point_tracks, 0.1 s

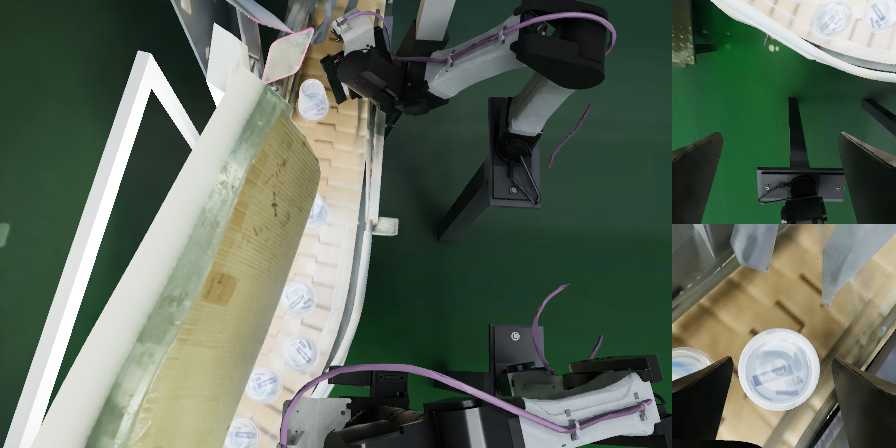R 22 -305 1154, -45 -60 67, 85 -53 10, 75. L 35 254 754, -49 18 86, 5 -97 23, 87. Camera 1098, 0 -23 -97
0: (377.7, 95.6, 1.074)
1: (326.6, 80.0, 1.150)
2: (367.9, 55.5, 1.159)
10: (421.1, 435.2, 0.651)
11: (365.3, 379.9, 0.766)
12: (362.1, 468.1, 0.742)

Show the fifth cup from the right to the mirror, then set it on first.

0: (386.3, 92.3, 1.038)
1: (329.7, 76.1, 1.106)
2: (371.7, 50.0, 1.119)
10: (418.7, 431.6, 0.662)
11: (363.0, 379.2, 0.775)
12: (358.0, 459.8, 0.753)
